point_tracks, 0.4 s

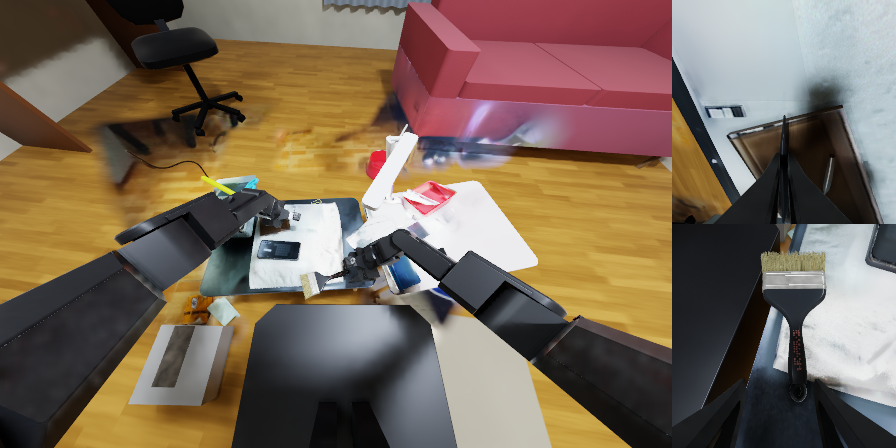R 46 169 642, -62 55 56, -30 -83 48, 53. L -227 -21 781, 6 24 97, -20 95 -22, 6. Base. Camera 698, 0 -50 -87
0: (375.4, 257.6, 0.575)
1: (353.0, 283.7, 0.625)
2: (346.0, 263.5, 0.660)
10: (269.9, 209.9, 0.665)
11: (280.6, 221.8, 0.778)
12: (282.2, 215.9, 0.784)
base: (0.000, 0.000, 0.000)

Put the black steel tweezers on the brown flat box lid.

0: (373.7, 259.2, 0.583)
1: (352.0, 285.1, 0.633)
2: (345.1, 264.9, 0.668)
10: (271.0, 210.4, 0.667)
11: (281.1, 223.6, 0.779)
12: (283.5, 214.9, 0.788)
